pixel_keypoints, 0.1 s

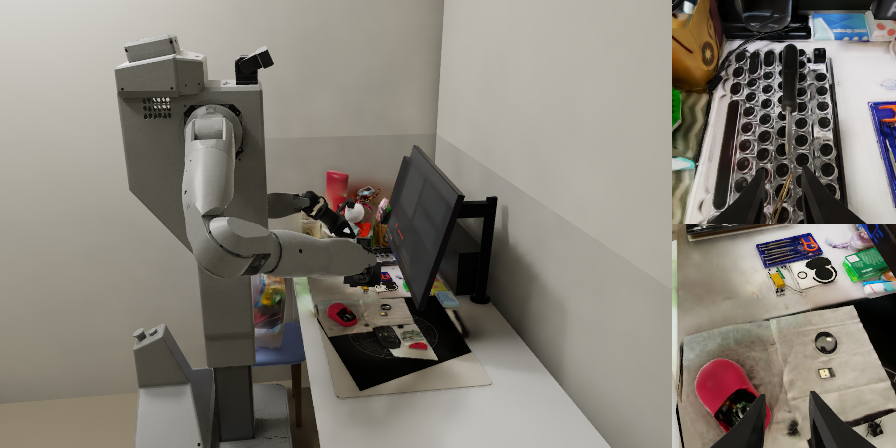R 82 162 1714, 10 31 95, 99 4 -11, 26. L 58 40 2156, 74 56 38, 18 38 -91, 22. Camera 893, 0 -94 -34

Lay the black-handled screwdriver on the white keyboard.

R526569500519583500537584500 L489488498515520495512511500
